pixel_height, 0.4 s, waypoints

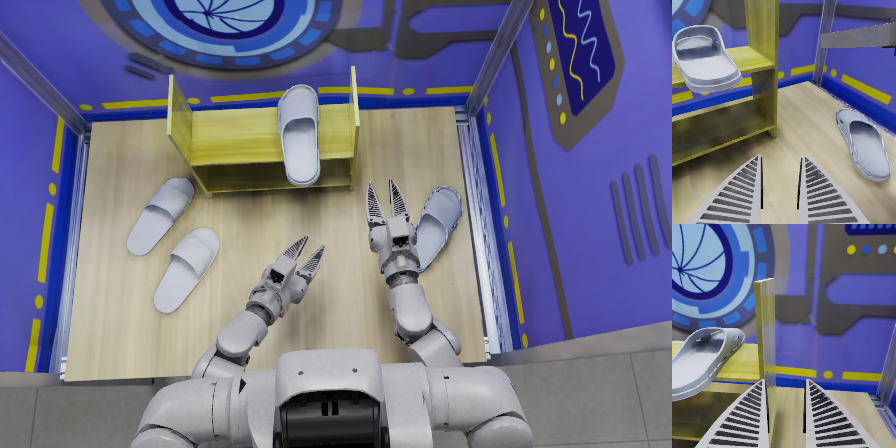R 95 1093 429, -13 29 95, 99 0 14, 38. L -65 1177 312, 41 53 74, 88 -1 -48, 38. Camera 1398, -1 95 30, 100 1 0

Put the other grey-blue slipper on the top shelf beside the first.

R421214306492507499501 L355241167505511499502
